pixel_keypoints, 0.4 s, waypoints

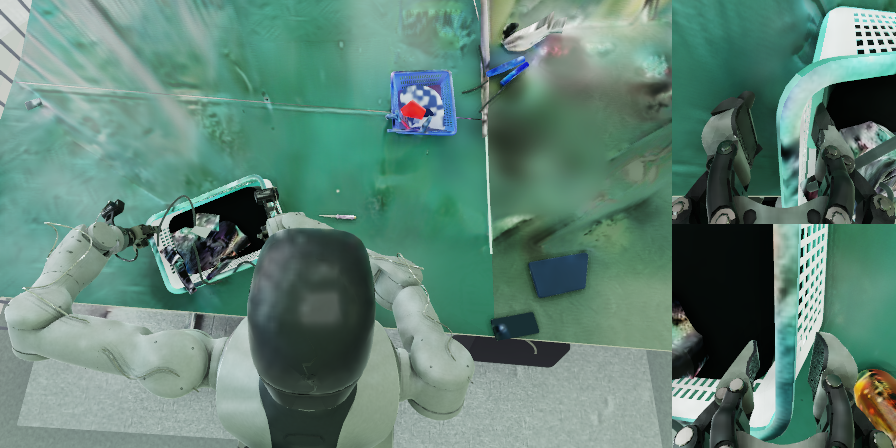R -196 5 1280, -30 -4 95, 92 -26 28, 46. L -592 30 1275, 18 -8 98, 85 -48 -19, 46. Camera 1330, 1 -30 -95

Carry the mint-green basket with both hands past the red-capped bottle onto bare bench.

R448506478430508478452500481 L285521475321506476303523478
